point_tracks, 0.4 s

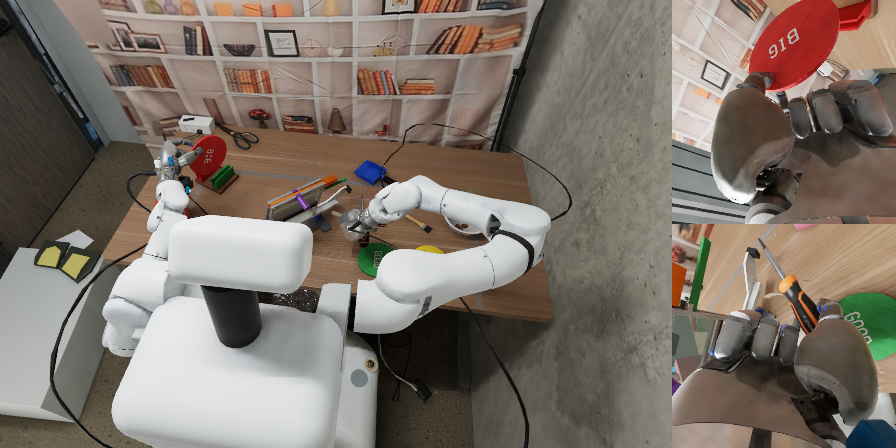R 90 16 1262, 30 -17 94, 94 -13 -32, 34, tips -65 -144 231, -62 -189 232, -31 -148 132, -10 -150 128, 9 -157 121. L -437 -246 1244, 52 -26 81, -82 -43 39, 4, tips -52 163 212, -54 177 214, -28 156 122, -8 158 118, 12 163 109. Camera 1106, 0 -61 -79
0: (354.2, 236.2, 1.150)
1: (355.8, 229.9, 1.271)
2: (371.8, 227.7, 1.254)
3: (-0.065, -0.144, 0.231)
4: (-0.062, -0.189, 0.232)
5: (-0.031, -0.148, 0.132)
6: (-0.010, -0.150, 0.128)
7: (0.009, -0.157, 0.121)
10: (165.6, 150.8, 1.146)
11: (196.1, 145.3, 1.248)
12: (201.2, 147.9, 1.239)
13: (-0.052, 0.163, 0.212)
14: (-0.054, 0.177, 0.214)
15: (-0.028, 0.156, 0.122)
16: (-0.008, 0.158, 0.118)
17: (0.012, 0.163, 0.109)

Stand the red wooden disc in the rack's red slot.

0: (364.8, 224.8, 1.180)
1: (372.6, 220.5, 1.295)
2: (378.5, 220.6, 1.287)
10: (164.9, 143.6, 1.184)
11: (194.0, 140.4, 1.289)
12: (198.3, 142.2, 1.281)
13: (-0.053, 0.163, 0.212)
